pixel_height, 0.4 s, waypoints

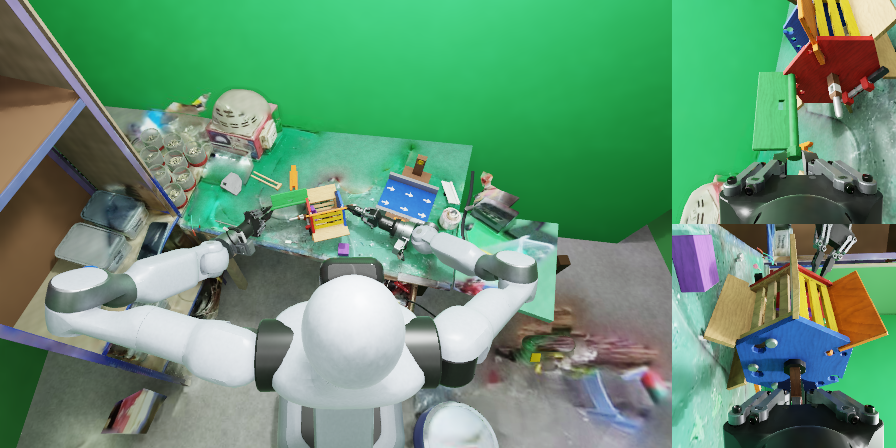R 54 1152 694, -89 0 45, 0 -100 1, 12. L -214 1096 652, 45 41 79, 13 85 -51, 17. Camera 1247, 1 88 48, 100 -1 0

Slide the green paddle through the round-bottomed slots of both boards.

R349208095500500499488 L272209150500499500496
